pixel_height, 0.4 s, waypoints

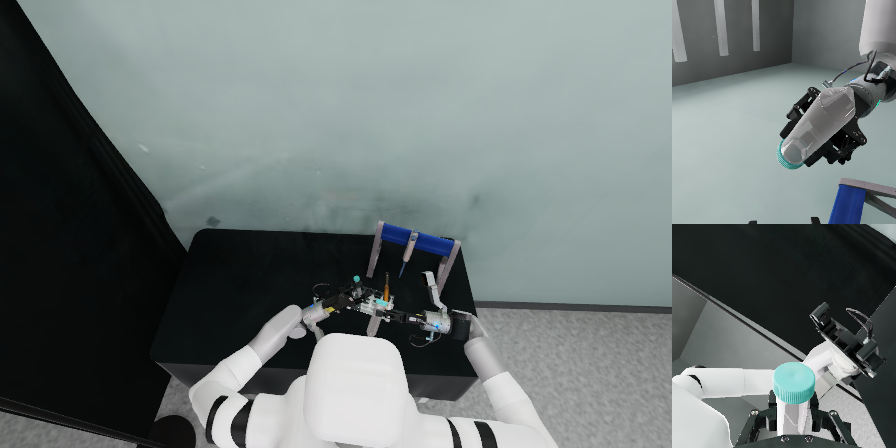R 142 930 416, -98 -17 8, -10 83 54, 28. L 93 938 493, 84 -49 22, 52 85 -8, 52. Camera 1215, 1 78 63, 100 -1 0

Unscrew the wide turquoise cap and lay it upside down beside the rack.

R378309298477491499472 L363291284511511499499
